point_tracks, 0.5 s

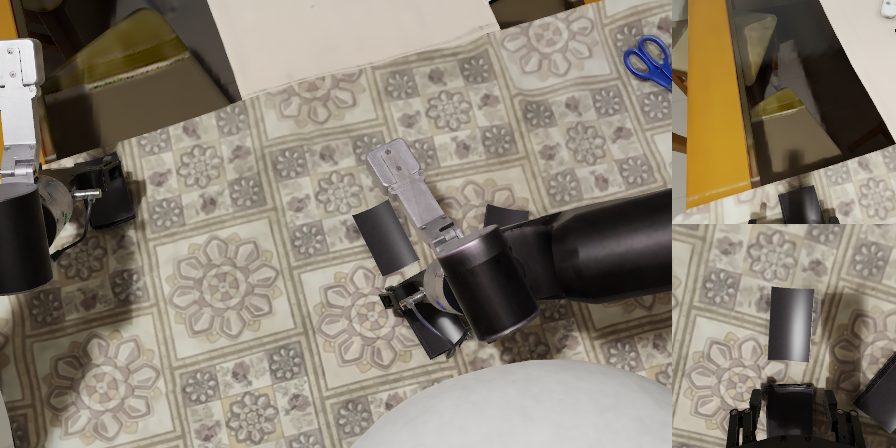R 92 61 1059, -13 4 99, 88 -45 14, 59. L -285 -58 1049, -6 -29 96, 100 -9 3, 69. Camera 1080, 0 -30 -95
0: (447.8, 282.4, 0.940)
1: (388.8, 296.7, 1.054)
2: (451.9, 263.2, 1.064)
10: (46.6, 199.4, 0.934)
11: (113.2, 166.5, 1.050)
12: (30.6, 173.7, 1.047)

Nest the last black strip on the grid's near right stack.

0: (421.8, 238.1, 0.948)
1: (366.7, 258.7, 1.061)
2: (431.2, 227.3, 1.072)
10: (46.4, 199.2, 0.934)
11: (113.1, 166.4, 1.050)
12: (30.6, 173.5, 1.047)
